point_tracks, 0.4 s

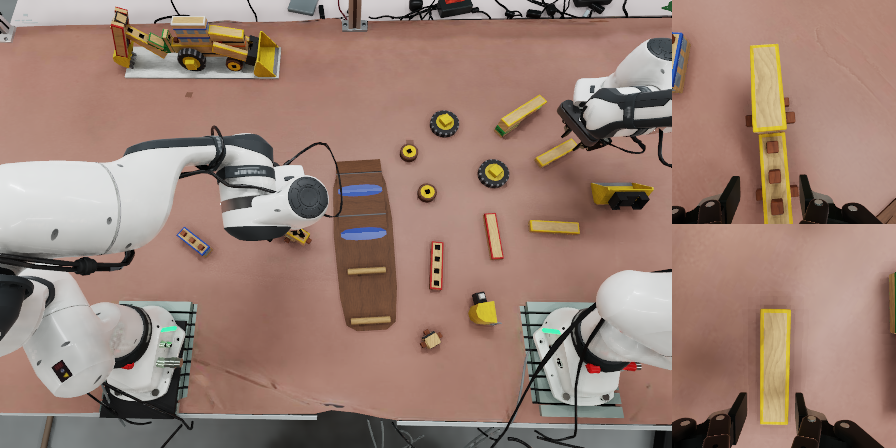R 647 -229 1103, 3 31 95, -48 -83 28, 44. L -139 -15 985, -27 7 96, 58 -78 22, 53. Camera 1057, -3 -31 -95
0: (597.6, 115.9, 0.989)
1: (579.4, 149.6, 1.094)
2: (564.4, 131.7, 1.112)
10: (287.0, 212.9, 0.870)
11: (288.5, 206.3, 0.993)
12: (270.1, 229.4, 0.977)

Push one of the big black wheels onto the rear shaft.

0: (597.4, 115.9, 0.989)
1: (579.2, 149.5, 1.094)
2: (564.3, 131.8, 1.112)
10: (294.4, 214.0, 0.879)
11: (290.3, 205.8, 1.000)
12: (273.4, 229.8, 0.982)
